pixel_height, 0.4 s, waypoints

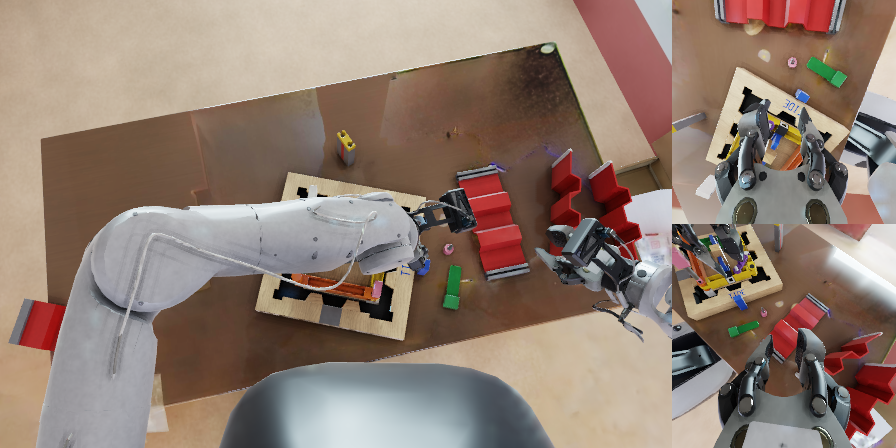R 365 836 209, -64 55 54, 60 -8 80, 31. L 152 883 220, 38 91 17, 31 5 -95, 37. Camera 1005, 0 96 28, 100 0 0

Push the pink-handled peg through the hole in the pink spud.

R560241185504495501501 L441248105501480493501
